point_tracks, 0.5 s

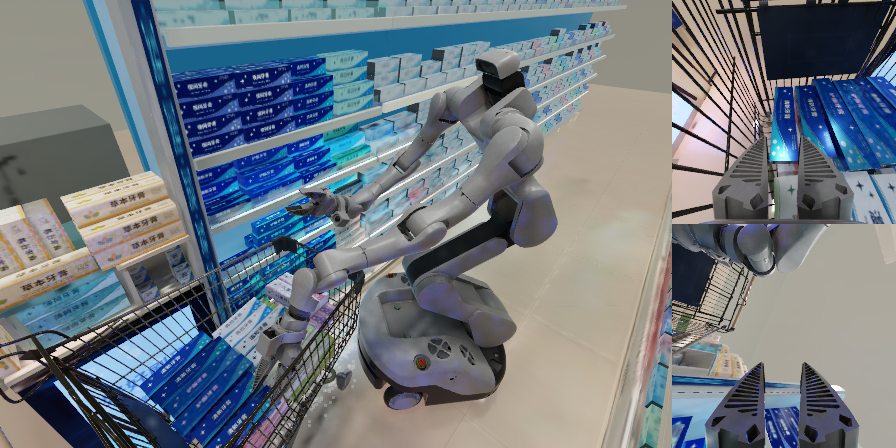R -120 -70 988, -53 -1 -85, 61 -69 -38, 66. L -189 454 869, -38 92 11, -76 -37 54, 57. Base. Camera 1527, 0 -83 -56
0: (319.1, 203.4, 1.089)
1: (288.3, 210.8, 1.004)
2: (304.4, 190.4, 0.972)
10: (281.0, 355.3, 0.856)
11: (255.7, 385.6, 0.889)
12: (274.3, 404.6, 0.848)
base: (0.000, 0.000, 0.000)

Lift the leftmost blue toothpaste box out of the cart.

0: (319.0, 203.4, 1.090)
1: (288.1, 210.9, 1.004)
2: (304.3, 190.3, 0.972)
10: (280.8, 361.4, 0.867)
11: (255.7, 390.9, 0.901)
12: (274.3, 410.2, 0.859)
